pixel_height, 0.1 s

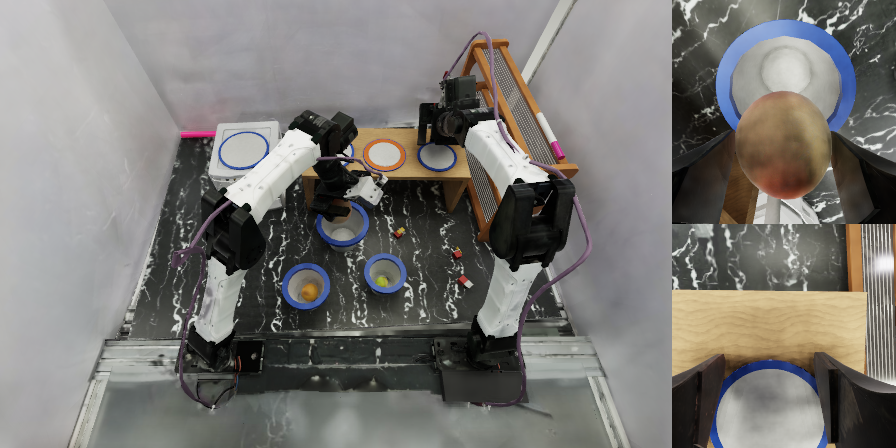R 258 655 653, 0 69 73, 100 1 -1, 72. L -8 680 448, 36 92 -19, -47 0 -88, 72. Camera 846, -2 86 51, 100 2 0

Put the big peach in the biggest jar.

R436140190500500500501 L342209165501499499493
